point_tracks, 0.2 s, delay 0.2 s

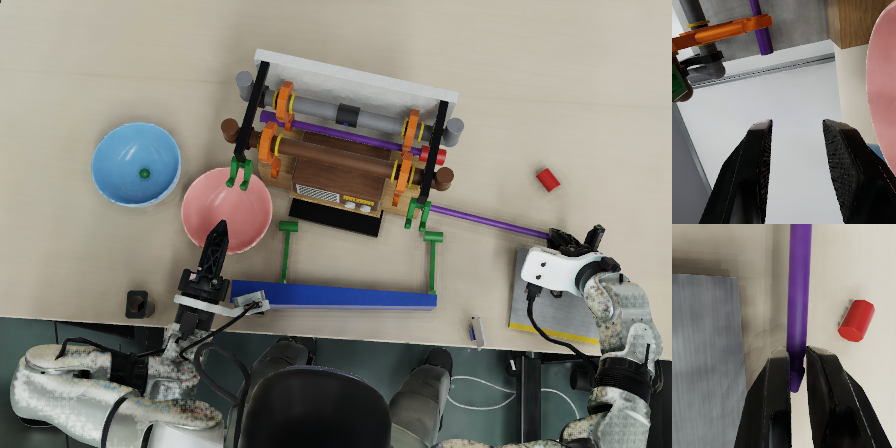R 324 20 942, -20 -48 85, 18 -87 -45, 9. L -151 9 844, 27 -94 19, -19 15 97, 29. Camera 940, 0 -26 -97
0: (598.0, 283.0, 0.840)
1: (550.2, 246.0, 0.949)
2: (556.8, 229.0, 0.935)
10: (195.3, 318.3, 0.820)
11: (222.9, 233.2, 0.867)
12: (223.4, 228.3, 0.820)

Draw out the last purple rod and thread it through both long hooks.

0: (636.9, 311.0, 0.801)
1: (582.1, 266.9, 0.908)
2: (587.4, 255.0, 0.899)
10: (195.4, 318.4, 0.821)
11: (222.9, 233.2, 0.867)
12: (223.4, 228.3, 0.820)
